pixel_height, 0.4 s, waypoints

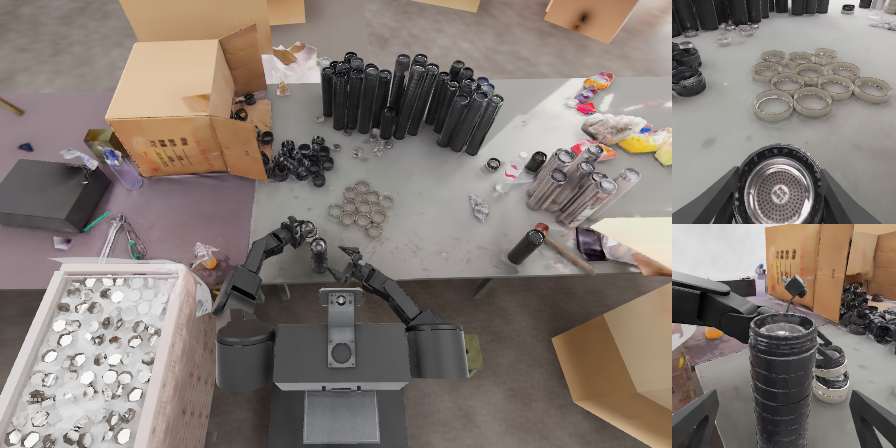R -3 1149 561, -83 0 56, 56 0 83, 87. L -118 1218 731, 71 29 65, 67 0 -74, 51. Camera 1311, 0 85 52, 100 0 0

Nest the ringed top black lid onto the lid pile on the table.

R334257162500500500501 L307227085500500500459
